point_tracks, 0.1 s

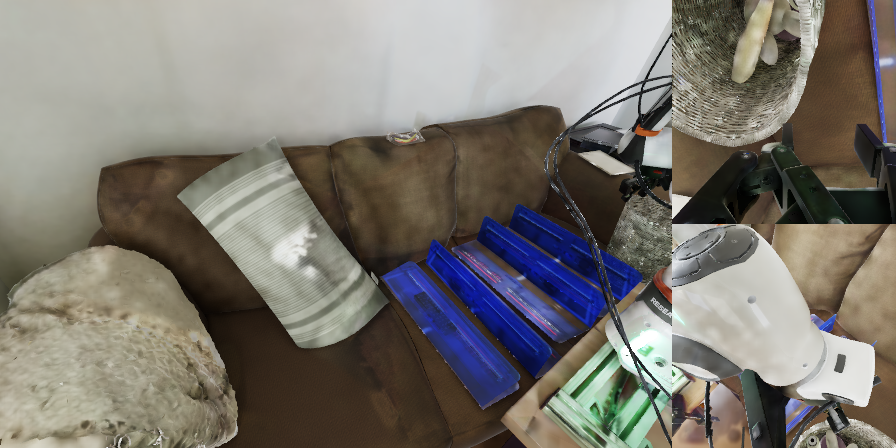R 959 -90 1046, 22 59 78, -96 28 6, 49. Camera 883, 5 -80 -59
0: (654.1, 168.9, 0.952)
1: (644.9, 192.8, 1.044)
2: (623.1, 199.0, 1.048)

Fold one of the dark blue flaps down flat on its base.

0: (636.4, 168.5, 0.967)
1: (627.4, 195.4, 1.054)
2: (608.5, 200.5, 1.053)
